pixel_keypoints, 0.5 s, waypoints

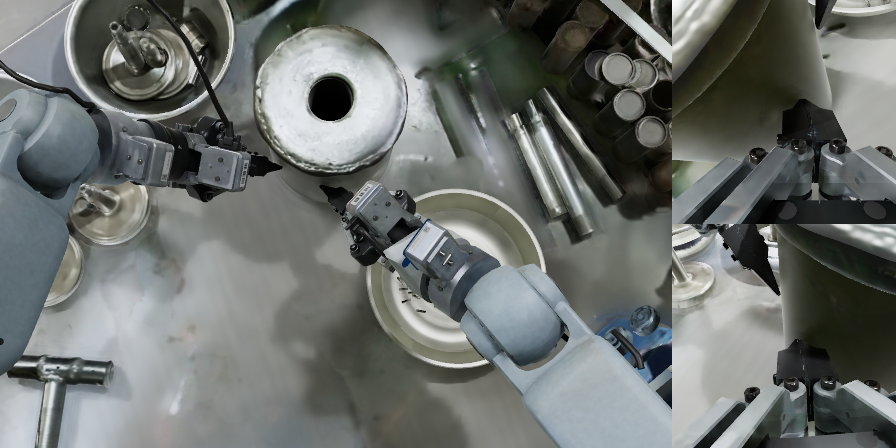R -12 -40 1046, -62 -44 65, 64 -77 9, 0. L -71 -68 1054, 70 3 72, -19 97 14, 0. Camera 1160, 0 -15 -99

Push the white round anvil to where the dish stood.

R558516498485458498496438498 L360401496440429496444398496
